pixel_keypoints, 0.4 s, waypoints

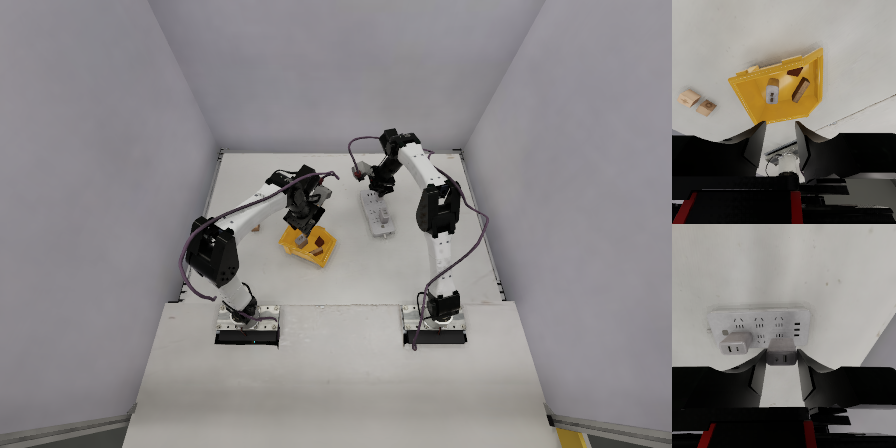R 167 -133 1066, -41 46 79, -20 -89 42, 48. L -117 18 940, 14 35 93, 80 51 -31, 49. Camera 974, 0 -49 -87

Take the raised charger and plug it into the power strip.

R561420500543453509543445491 L456495523473521525456500523
